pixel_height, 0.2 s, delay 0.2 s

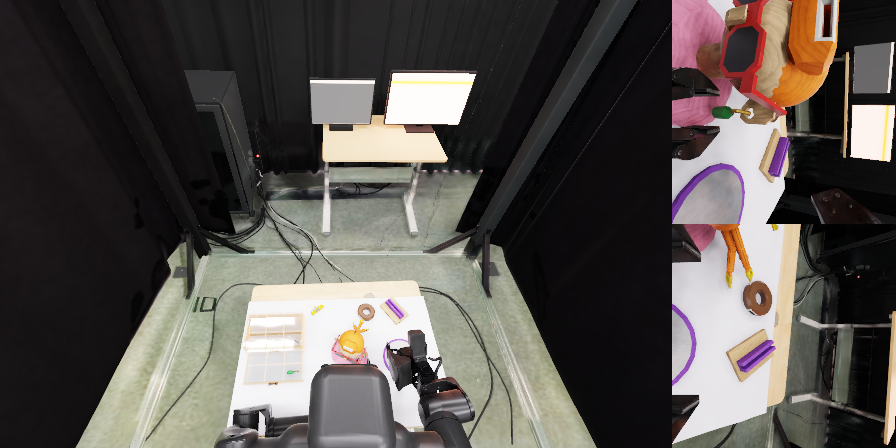R 262 1059 414, -11 57 82, 99 -3 15, 105. L 129 1161 367, 17 24 96, 98 0 -18, 28. Camera 1211, 2 73 68, 100 -2 0

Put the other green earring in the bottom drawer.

L363361049500500500501
